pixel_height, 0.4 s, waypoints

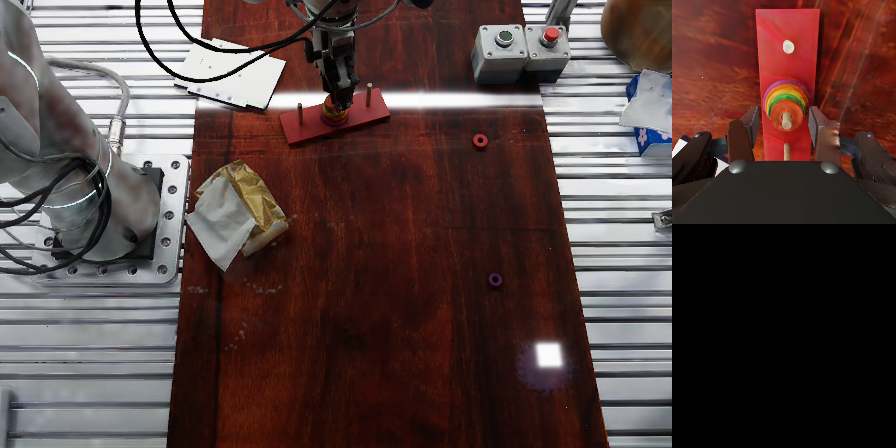R -5 783 547, 1 100 0, 30 0 -95, 45. Camera 847, 0 93 38, 100 0 0

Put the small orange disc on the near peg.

R334097058500500500501
